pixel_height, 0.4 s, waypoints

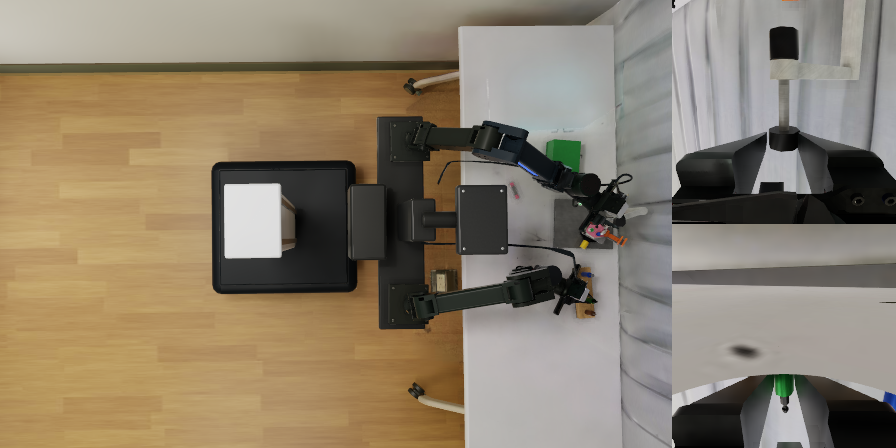R 820 1922 -194, 90 8 -43, 43 0 90, 17. L 811 1699 45, 80 18 -57, 58 0 82, 30. Camera 1983, 2 100 2, 100 -2 0

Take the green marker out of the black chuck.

R587299051500501501485 L619221284500500501486
